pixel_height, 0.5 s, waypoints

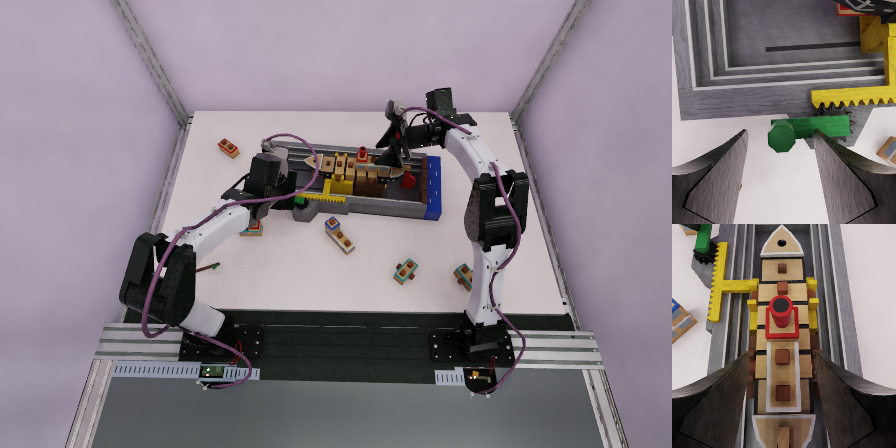R 103 772 642, -93 35 11, 12 0 99, 53. L -163 831 546, 13 67 73, 98 0 -18, 54. Camera 935, -1 88 48, 100 2 0

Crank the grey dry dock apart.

R378153163500500500501 L282192109502501499501
